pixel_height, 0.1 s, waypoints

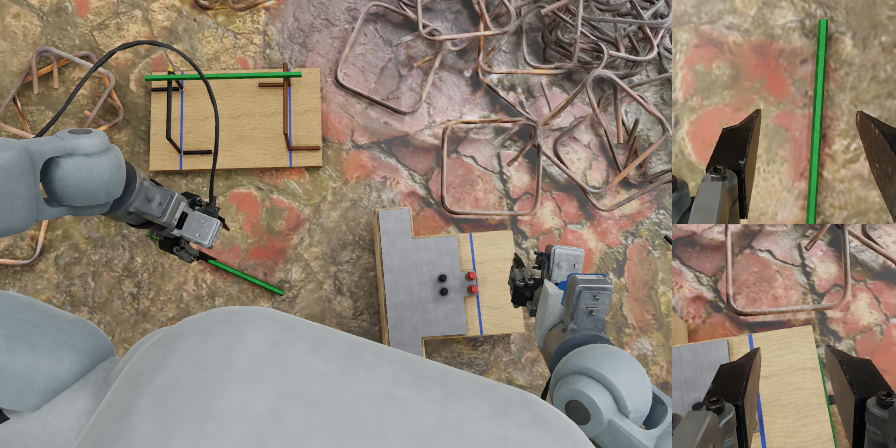R 280 908 119, 3 82 57, 100 0 -5, 33. L -187 986 155, 38 91 -14, -36 1 -93, 49. Camera 1174, 0 98 18, 100 0 0

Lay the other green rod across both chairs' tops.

R528259266500500500501 L220263182499504500501
